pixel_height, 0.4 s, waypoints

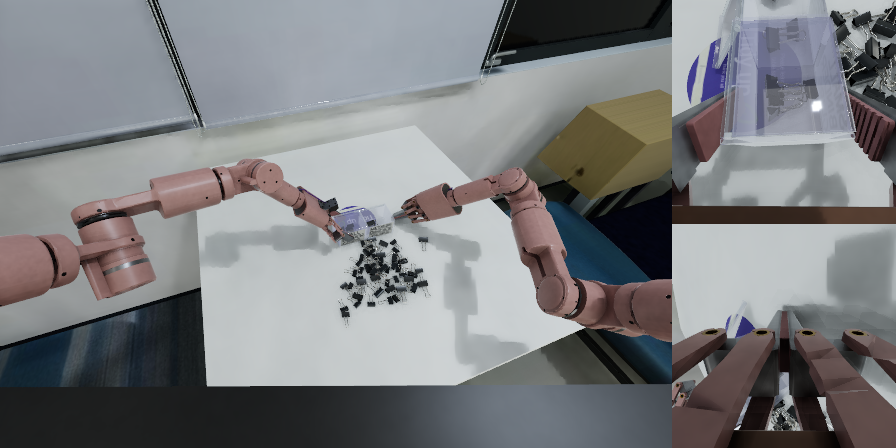R 180 642 594, -56 74 38, 62 67 -40, 0. L 26 627 532, 63 76 18, 27 0 -96, 69. Base. Camera 658, 0 75 66, 100 1 0

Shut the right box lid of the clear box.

R393213017500501500500 L346229031500500500489 B500500498
